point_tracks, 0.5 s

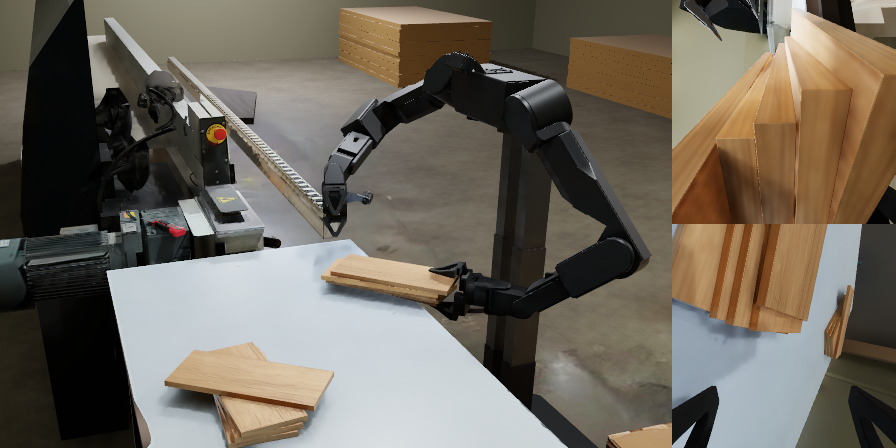R -2 -3 2098, 2 77 -64, 0 -64 -77, 84. L 240 156 1929, -92 -13 37, 0 94 33, 85. Camera 835, 0 -94 -34
0: (334.4, 189.9, 2.175)
1: (335.2, 235.0, 2.137)
2: (335.3, 210.1, 2.058)
10: (481.0, 294.9, 1.885)
11: (432.1, 306.3, 1.946)
12: (433.9, 267.4, 1.911)

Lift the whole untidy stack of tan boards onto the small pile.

0: (334.3, 189.9, 2.176)
1: (335.0, 234.9, 2.139)
2: (335.1, 210.4, 2.060)
10: (475.1, 293.9, 1.887)
11: (426.5, 304.3, 1.948)
12: (428.0, 267.5, 1.914)
